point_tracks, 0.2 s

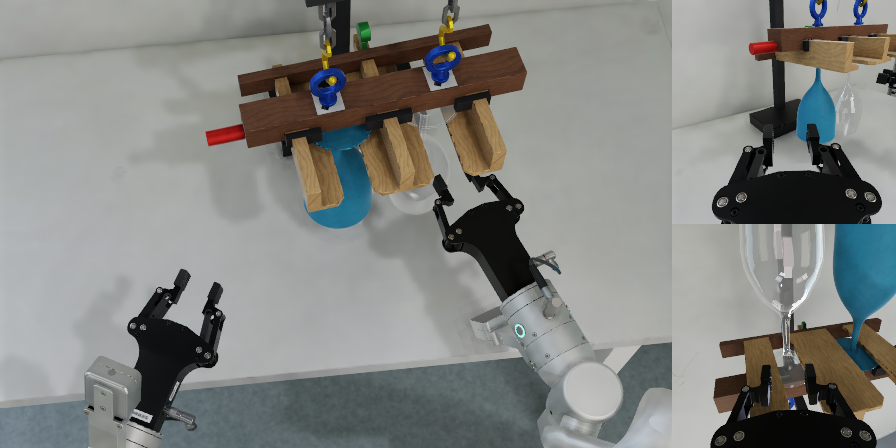R 129 -43 994, -44 -82 36, -90 40 -20, 30. L -138 67 929, 37 -88 28, 93 34 -17, 29. Camera 1040, 0 -45 -89
0: (516.7, 279.0, 0.951)
1: (478.6, 174.4, 0.999)
2: (437.8, 192.6, 0.989)
10: (143.9, 406.1, 0.895)
11: (218.6, 300.6, 0.924)
12: (174.2, 283.5, 0.933)

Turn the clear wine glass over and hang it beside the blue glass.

0: (520.3, 284.9, 0.950)
1: (482.1, 180.0, 0.998)
2: (440.9, 198.5, 0.988)
10: (143.7, 405.9, 0.895)
11: (218.9, 300.7, 0.924)
12: (173.8, 283.2, 0.933)
